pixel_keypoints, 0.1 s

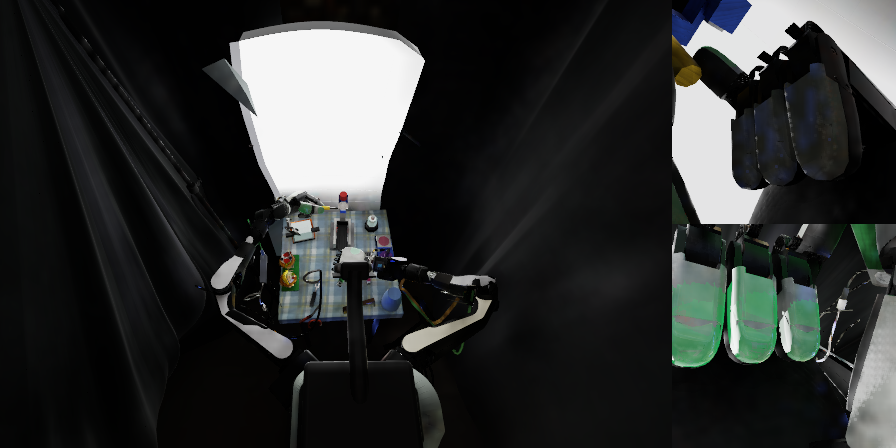R 26 208 1218, -49 80 35, 85 53 -3, 18, tips 50 99 67, 59 64 77, 27 85 -5, 45 78 -12, 57 80 -32. L -55 -64 1245, 97 -20 -14, 4 -46 89, 12, tips 38 -92 71, 40 -58 76, 18 -76 6, 34 -76 -8, 49 -75 -21. Camera 1256, 0 -55 -84

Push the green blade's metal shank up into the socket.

R524539504504570495508575495 L458485500487475496486478504t500500500i500500500
